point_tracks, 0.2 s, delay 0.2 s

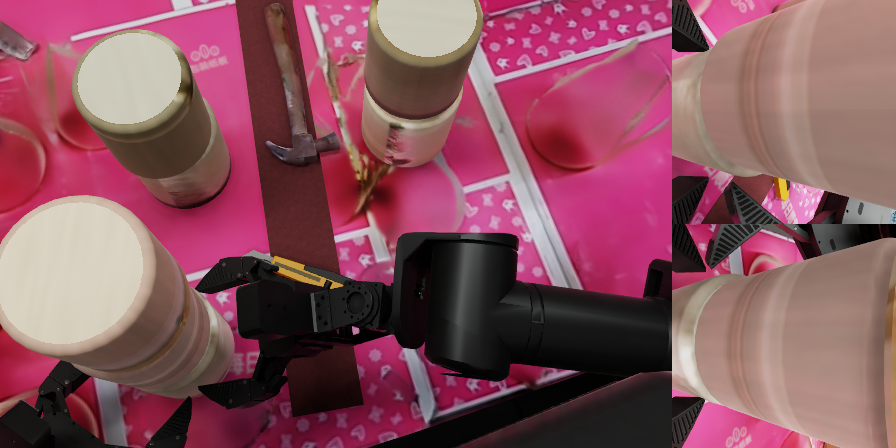R -165 137 770, -82 26 52, -10 -95 31, 108. L -208 169 773, 45 -48 75, 84 52 -18, 107. Camera 870, 0 -31 -95
0: (273.9, 322.4, 0.708)
1: (197.2, 397.0, 0.750)
2: (193.4, 287.6, 0.790)
10: (83.0, 442.4, 0.683)
11: (202.0, 398.0, 0.762)
12: (116.6, 338.3, 0.784)

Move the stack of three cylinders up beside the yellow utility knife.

0: (291.3, 313.8, 0.723)
1: (217.7, 392.7, 0.761)
2: (206.4, 286.1, 0.801)
10: (56.3, 442.8, 0.690)
11: (181.0, 410.8, 0.764)
12: (104.7, 339.0, 0.790)
